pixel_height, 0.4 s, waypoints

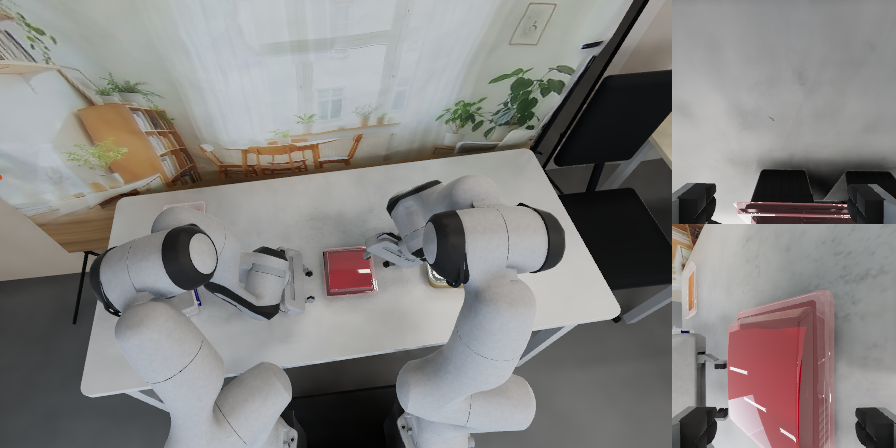R 104 1089 585, -71 70 -5, 70 71 5, 78. L -104 1135 523, 72 70 7, -10 1 99, 74. Camera 1182, -2 83 55, 100 2 0

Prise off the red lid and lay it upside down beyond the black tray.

R373263079500500500499 L313288028500499495501
